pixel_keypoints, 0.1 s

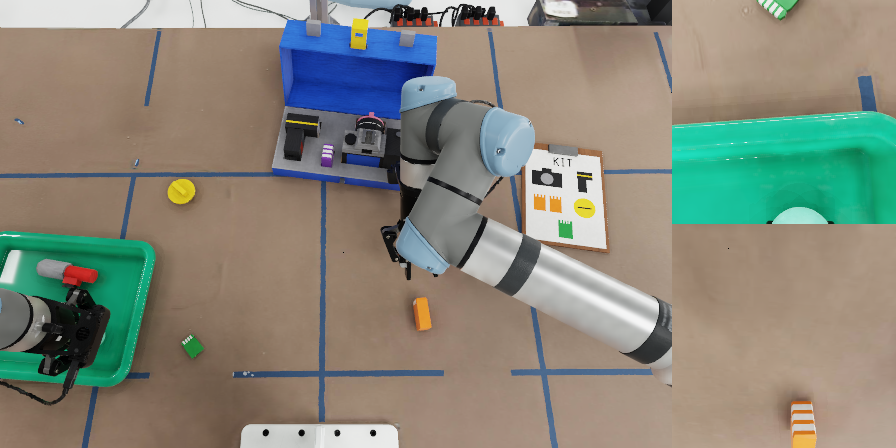R 149 82 760, 7 86 50, 99 -10 4, 45. L -431 198 766, 0 35 94, -18 92 -34, 34. Camera 821, 0 -35 -94

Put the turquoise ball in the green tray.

R588481500569574499603569499 L218655507257676514261659499
